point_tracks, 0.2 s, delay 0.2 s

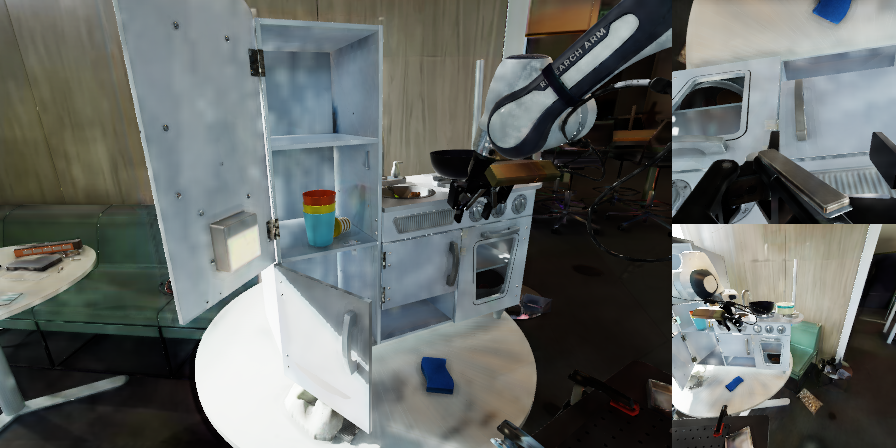R 313 -14 794, -3 79 62, -98 11 -18, 68. Camera 218, -3 -95 -31
0: (486.8, 172.1, 0.720)
1: (488.4, 215.8, 0.802)
2: (454.0, 219.8, 0.786)

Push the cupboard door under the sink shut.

0: (492.4, 168.6, 0.707)
1: (498.0, 214.2, 0.787)
2: (455.0, 218.8, 0.768)
